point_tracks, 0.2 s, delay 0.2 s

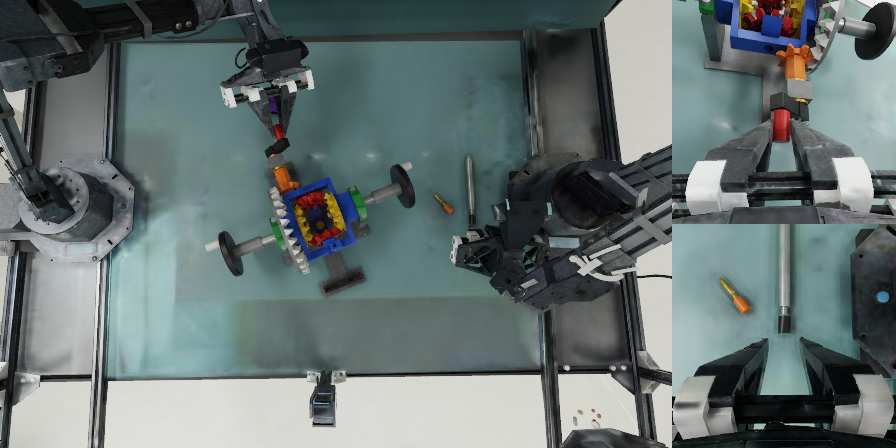R 278 13 765, -3 -44 90, 100 -1 3, 31. L -105 -168 721, 15 87 47, -89 33 -32, 13. Camera 797, 2 -16 -99
0: (507.3, 264.1, 0.657)
1: (468.0, 231.2, 0.764)
2: (494.2, 230.8, 0.766)
10: (261.9, 60.0, 0.664)
11: (268.9, 133.0, 0.715)
12: (286.3, 128.3, 0.726)

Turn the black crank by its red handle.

0: (505.3, 262.3, 0.664)
1: (466.9, 229.7, 0.771)
2: (493.3, 229.3, 0.772)
10: (261.8, 60.0, 0.664)
11: (270.2, 132.7, 0.716)
12: (285.0, 128.7, 0.725)
